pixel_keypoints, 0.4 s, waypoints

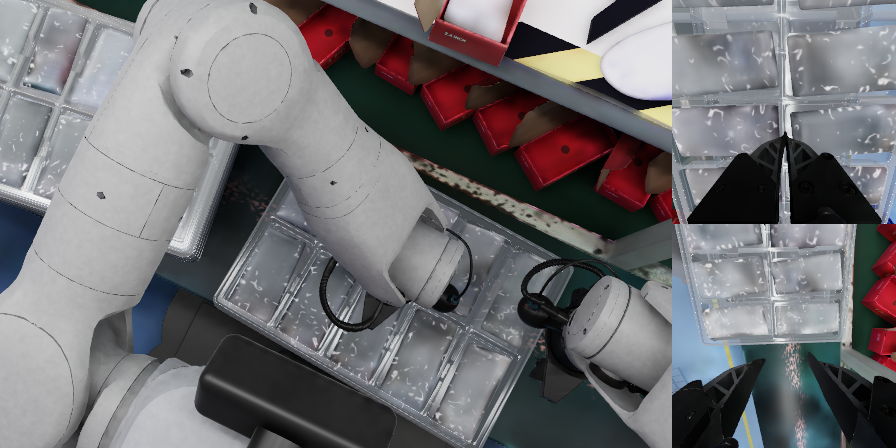R 267 145 915, 0 17 98, 50 -85 15, 60. L 78 82 1019, 1 19 98, -50 85 -16, 3. Camera 1125, 0 -17 -98

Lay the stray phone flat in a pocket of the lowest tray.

R746671500700714500727634500 L558578553549601547556583547
